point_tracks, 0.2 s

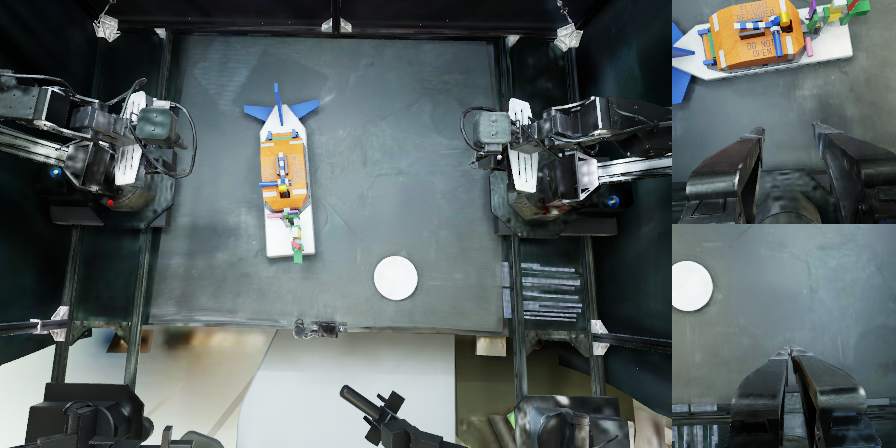R 252 -109 740, -48 15 87, 2 -98 19, 0. L -281 -119 737, 50 17 85, -4 98 -18, 37. Camera 963, 0 -18 -98
0: (535.5, 142.3, 0.636)
1: (475.9, 169.1, 0.738)
2: (475.5, 158.5, 0.741)
10: (116.8, 134.3, 0.635)
11: (178.5, 173.5, 0.732)
12: (181.9, 143.1, 0.742)

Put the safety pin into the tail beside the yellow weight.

0: (535.5, 142.2, 0.636)
1: (476.0, 169.1, 0.738)
2: (475.6, 158.3, 0.741)
10: (120.7, 134.7, 0.637)
11: (181.2, 174.1, 0.735)
12: (184.5, 143.1, 0.745)
